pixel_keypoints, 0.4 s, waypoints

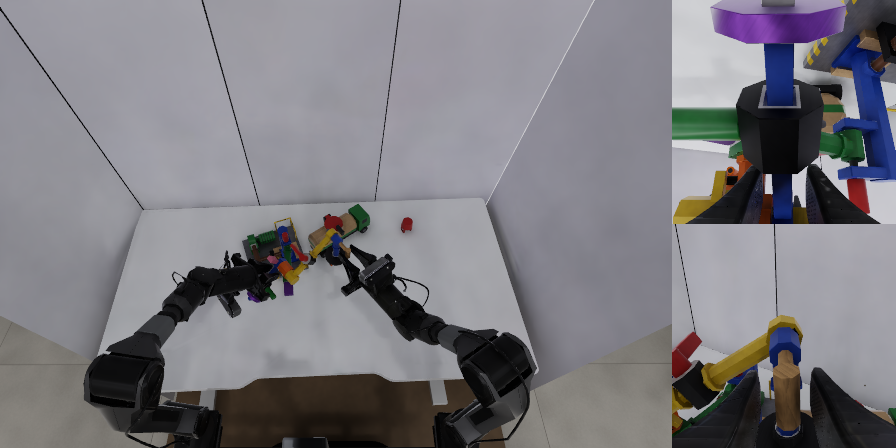R 30 72 929, -63 -66 42, 78 -52 34, 27. L -170 127 993, 58 -3 81, -62 -66 42, 24. Camera 1071, -1 -56 -83

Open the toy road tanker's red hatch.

R561611496518567498535549500 L386582454421559459431584458
